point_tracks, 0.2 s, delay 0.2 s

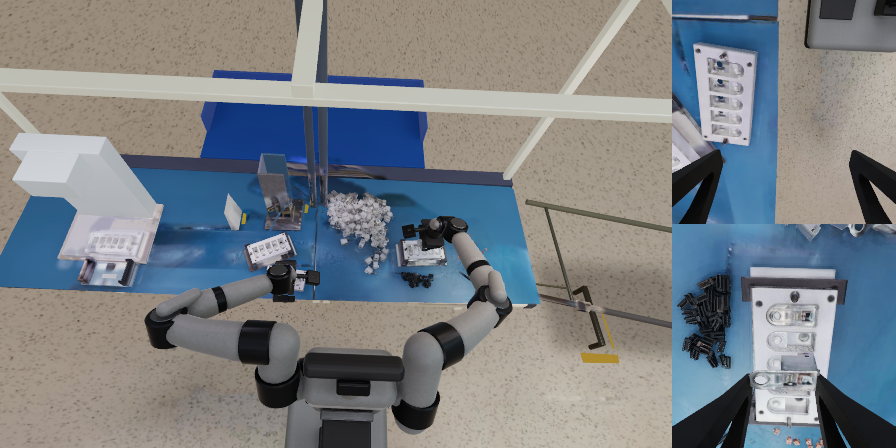R 320 73 1377, -16 50 85, -7 -86 50, 44. L -163 208 1238, -5 48 87, 1 88 -48, 89. Camera 1352, 2 -48 -88
0: (436.4, 227.5, 1.275)
1: (425.3, 251.8, 1.361)
2: (422.1, 236.2, 1.393)
10: (283.6, 273.9, 1.134)
11: (285.2, 303.6, 1.212)
12: (287.1, 271.8, 1.265)

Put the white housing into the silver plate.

0: (435.2, 228.5, 1.283)
1: (424.0, 251.1, 1.372)
2: (421.3, 238.2, 1.398)
